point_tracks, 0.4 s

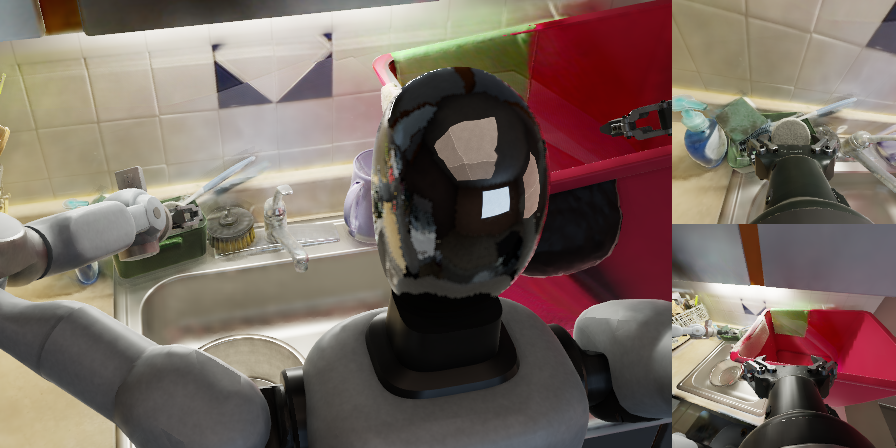R 383 -136 1078, -35 -2 94, 90 -28 33, 102. L -308 -2 1556, 1 0 100, 97 -25 -1, 96. Camera 1222, 0 -77 -64
0: (702.4, 108.6, 0.966)
1: (594.3, 130.6, 1.058)
2: (667.7, 107.9, 1.098)
10: (156.6, 222.6, 1.436)
11: (201.2, 215.0, 1.555)
12: (141.4, 230.5, 1.557)

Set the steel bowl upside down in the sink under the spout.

10: (155.7, 219.5, 1.435)
11: (200.5, 211.3, 1.554)
12: (140.3, 227.0, 1.556)
